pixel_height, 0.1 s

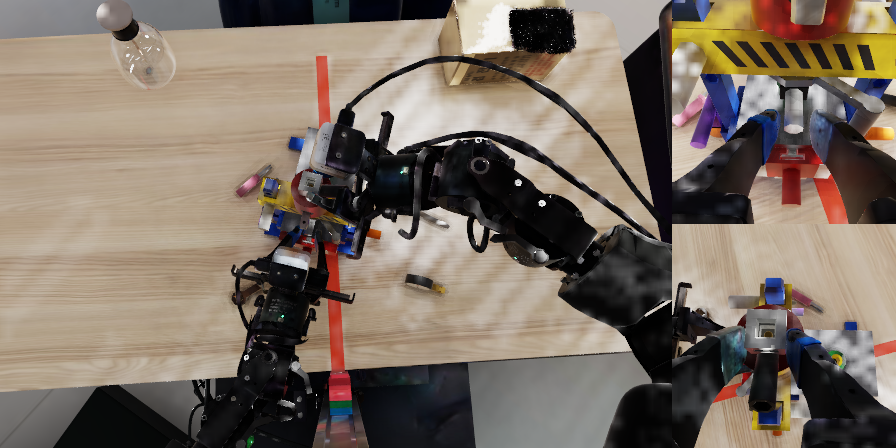R -21 536 168, -75 64 18, 24 1 97, 24. L -34 654 135, 22 30 93, 97 0 -23, 21. Camera 750, 1 98 22, 100 -1 0

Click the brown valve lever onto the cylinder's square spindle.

R316183213500500500476 L306239101501500500506
